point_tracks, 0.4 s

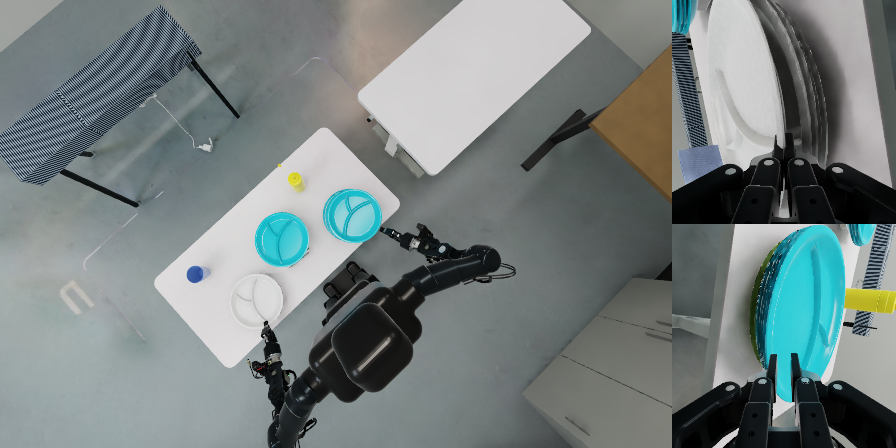R 222 30 1352, -72 -35 60, -50 -34 -79, 14. L -331 475 1372, -35 -69 64, 24 59 77, 3. Camera 1461, 0 -9 -100
0: (405.3, 240.0, 1.279)
1: (384.6, 231.5, 1.365)
2: (381.9, 229.1, 1.338)
10: (271.6, 348.0, 1.296)
11: (267.5, 324.5, 1.381)
12: (265.4, 322.9, 1.363)

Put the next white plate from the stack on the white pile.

0: (404.8, 239.8, 1.289)
1: (384.3, 231.2, 1.375)
2: (381.6, 228.9, 1.348)
10: (271.8, 347.7, 1.297)
11: (268.2, 324.9, 1.388)
12: (265.0, 322.4, 1.361)
